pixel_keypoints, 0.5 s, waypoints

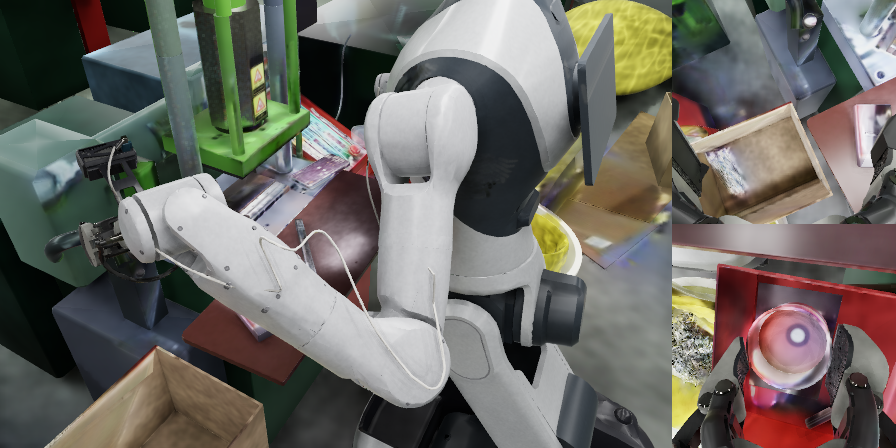R 151 -128 1497, -4 98 18, -93 -10 35, 61. L -300 9 794, -52 6 85, 79 -34 51, 121. Camera 922, 1 -78 -62

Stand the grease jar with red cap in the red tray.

R553396522559460524544459516
